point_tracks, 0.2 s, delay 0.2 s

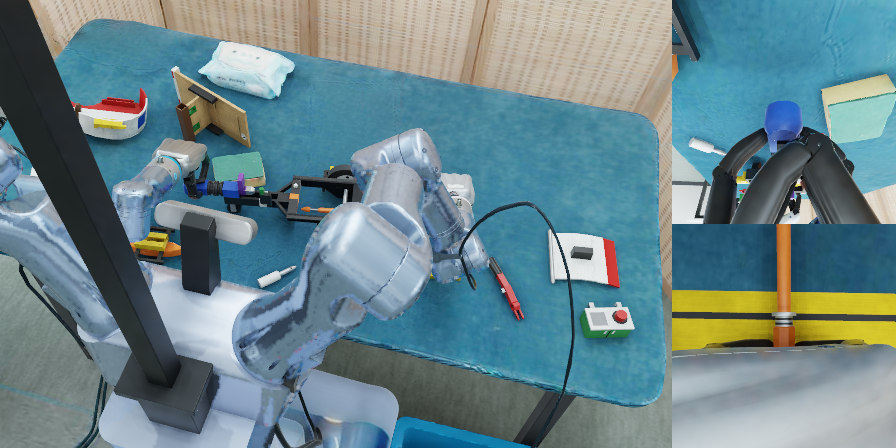R 183 -11 1296, -35 53 77, 6 -81 59, 15, tips -5 100 108, -24 112 138, -25 80 84, -39 82 69, -57 80 62. L -257 -69 1281, 49 56 67, 10 -80 59, 23, tips 25 94 113, 55 113 138, 46 80 85, 53 84 62, 67 80 48. Camera 1058, 1 -59 -80
0: (461.6, 181.9, 1.204)
1: (431.2, 225.4, 1.286)
2: (430.9, 210.9, 1.306)
3: (-0.005, 0.100, 0.108)
4: (-0.024, 0.112, 0.138)
5: (-0.025, 0.080, 0.084)
6: (-0.039, 0.082, 0.069)
7: (-0.057, 0.080, 0.062)
10: (159.1, 147.7, 1.200)
11: (203.4, 179.0, 1.294)
12: (198.5, 196.3, 1.269)
13: (0.025, 0.094, 0.113)
14: (0.055, 0.113, 0.138)
15: (0.046, 0.080, 0.085)
16: (0.053, 0.084, 0.062)
17: (0.067, 0.080, 0.048)

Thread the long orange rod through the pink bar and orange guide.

0: (455.3, 181.5, 1.204)
1: (425.2, 221.8, 1.291)
2: (425.0, 213.5, 1.303)
10: (159.2, 147.7, 1.200)
11: (202.3, 183.5, 1.287)
12: (200.0, 191.5, 1.275)
